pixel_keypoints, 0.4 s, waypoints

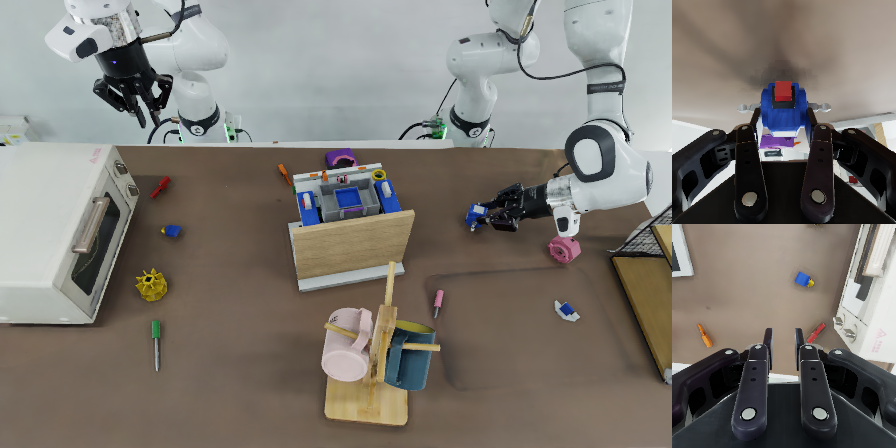R -353 -197 793, -2 58 81, -99 10 -10, 22. L 367 -26 1046, -67 18 72, -38 74 -55, 44. Camera 884, 2 -58 -81

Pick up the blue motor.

R290260500328344500301346500 L693467503645488514646478492
